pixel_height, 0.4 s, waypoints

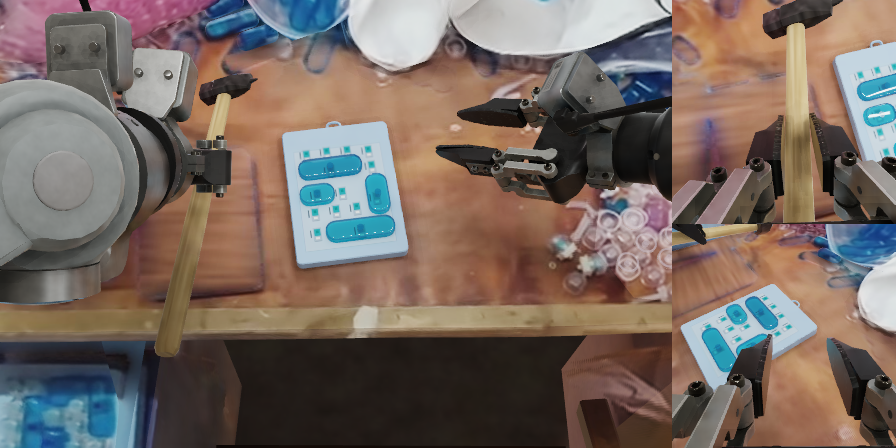R 91 622 375, -75 53 40, 47 0 88, 39. L -113 634 353, 12 87 47, 99 -10 -7, 16. Camera 708, -1 90 43, 100 1 0

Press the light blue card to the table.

R461135084500500499501 L182161062505499534484
